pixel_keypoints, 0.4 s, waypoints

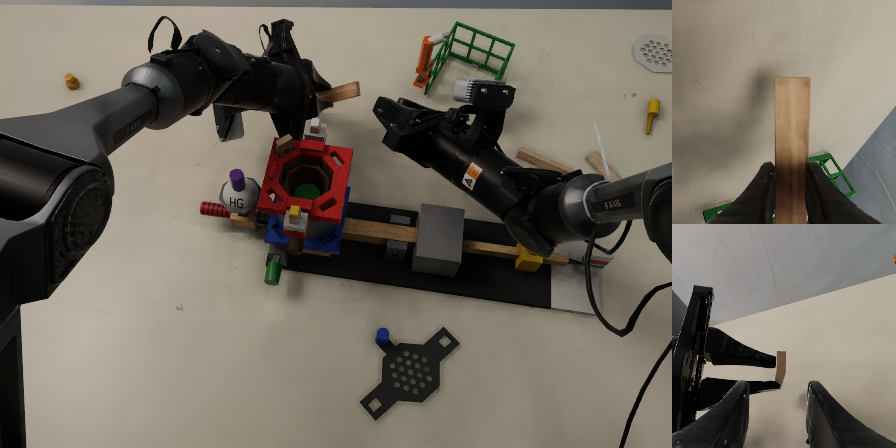R 70 -139 728, -63 -59 51, 67 -9 73, 33. L -20 -166 792, 53 -8 84, -11 -99 -2, 17. Camera 705, 1 -44 -90

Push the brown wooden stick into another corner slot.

R631410501543328500567330496 L429290491486292491488316491
